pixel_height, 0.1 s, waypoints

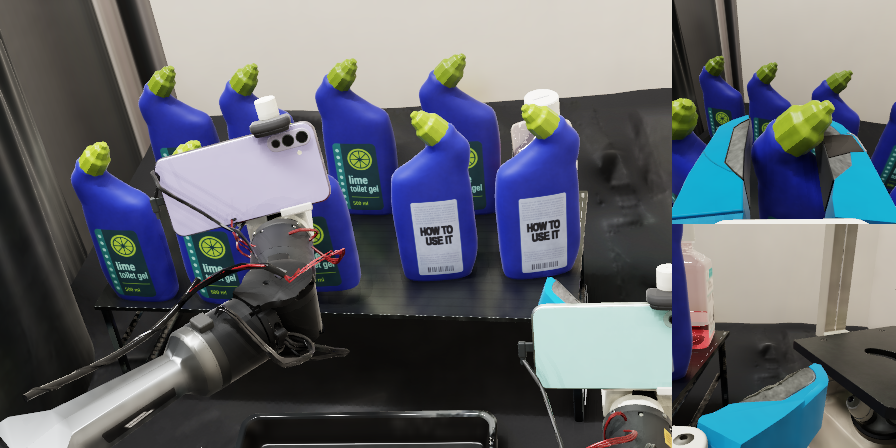R 201 647 757, 25 0 97, 97 3 -25, 141. L -151 520 909, -8 7 99, 100 -4 8, 56. Camera 883, -9 57 82, 99 16 0

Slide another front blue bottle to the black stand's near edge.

R630283236500500500501 L274144369501500499460
